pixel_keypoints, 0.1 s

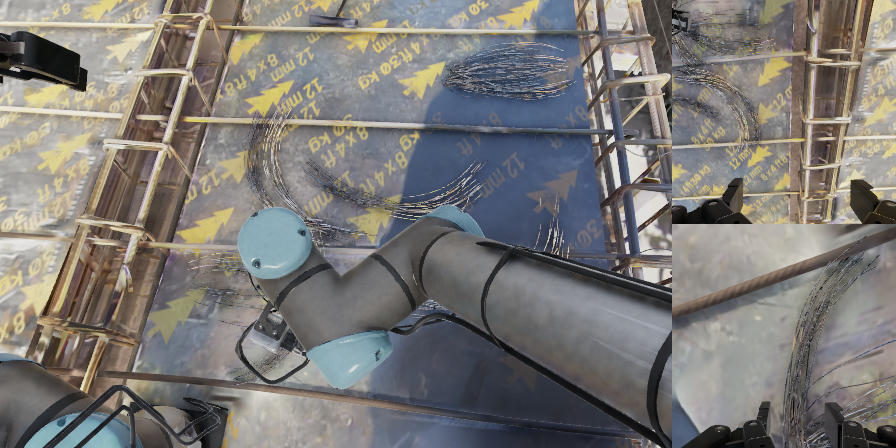R -47 147 742, 5 42 91, -89 -39 23, 48. L -306 -153 469, 9 -5 99, -99 -11 8, 87. Camera 767, -6 -42 -91

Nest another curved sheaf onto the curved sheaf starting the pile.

R463604505480639510465628498
